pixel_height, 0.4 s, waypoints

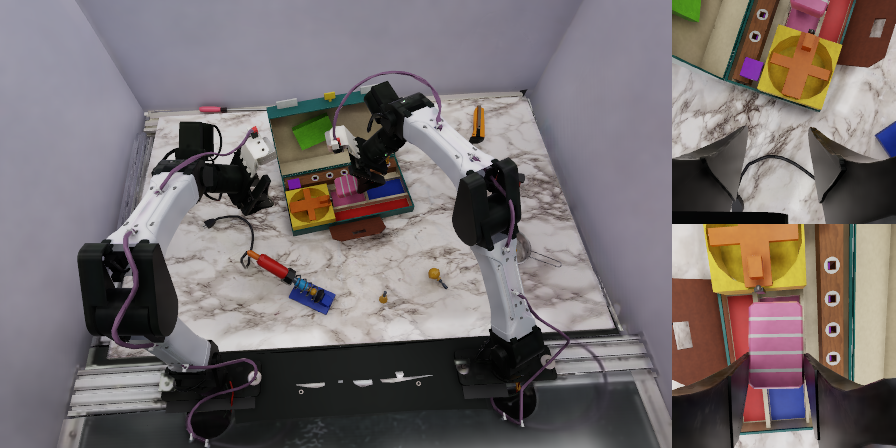R 42 796 561, -62 78 -10, -18 -1 98, 52. L -175 750 495, 67 62 40, 51 -1 -86, 60. Camera 890, -1 88 48, 100 2 0

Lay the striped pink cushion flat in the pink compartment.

R356179080499493507459 L263191140499499500499
